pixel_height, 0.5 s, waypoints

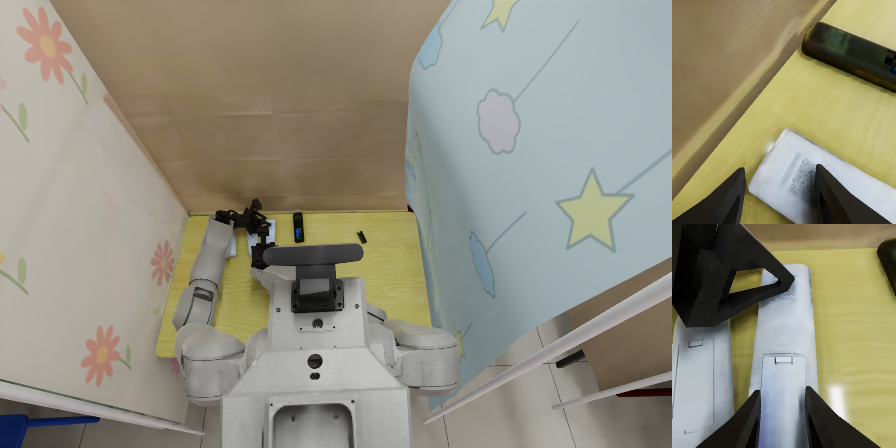R -313 1339 755, -8 61 79, 100 7 5, 27. L -332 1350 875, 69 62 37, 52 -8 -85, 42. Camera 1372, -2 84 54, 100 3 0

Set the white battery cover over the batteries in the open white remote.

R268243035501500500497 L266223020499501500499
